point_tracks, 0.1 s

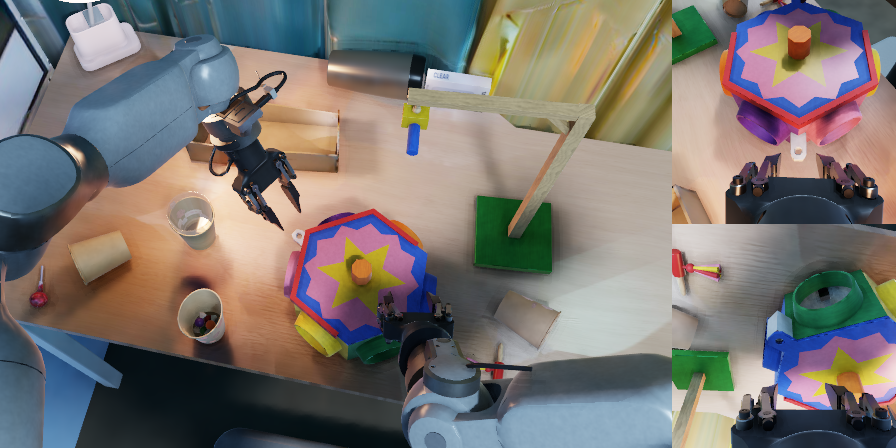R 107 106 989, -2 -31 95, -100 -1 -2, 55. L -76 -12 1089, 39 66 65, -65 69 -31, 42. Camera 1089, 0 -41 -91
0: (420.1, 334.6, 0.875)
1: (434.8, 296.3, 0.990)
2: (383.4, 296.2, 0.988)
10: (253.8, 163.4, 1.011)
11: (275.5, 230.1, 1.079)
12: (301.3, 203.7, 1.098)

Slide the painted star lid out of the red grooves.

0: (400.5, 323.6, 0.875)
1: (416.7, 286.6, 0.990)
2: (364.5, 287.7, 0.989)
10: (253.7, 163.4, 1.011)
11: (275.4, 230.2, 1.079)
12: (301.4, 203.6, 1.098)
